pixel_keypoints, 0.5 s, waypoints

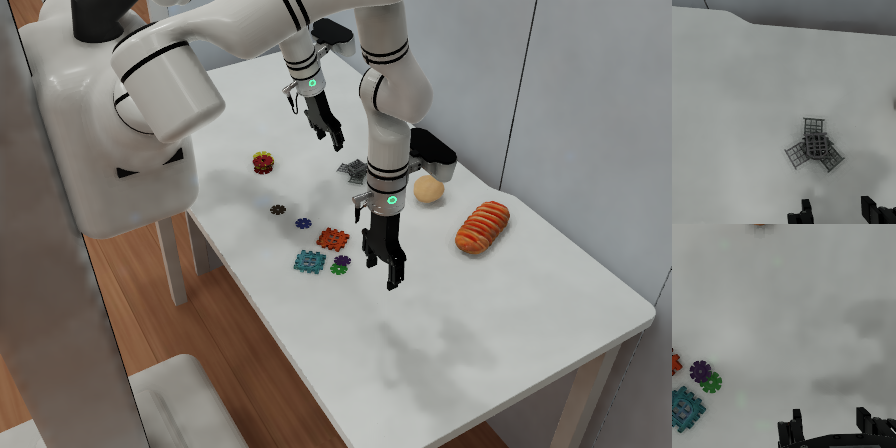R 74 75 1117, 0 75 66, 52 56 -65, 54. L -14 -171 1407, 23 60 77, 63 51 -58, 49. Camera 909, 0 -76 -65

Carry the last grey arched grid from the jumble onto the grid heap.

done
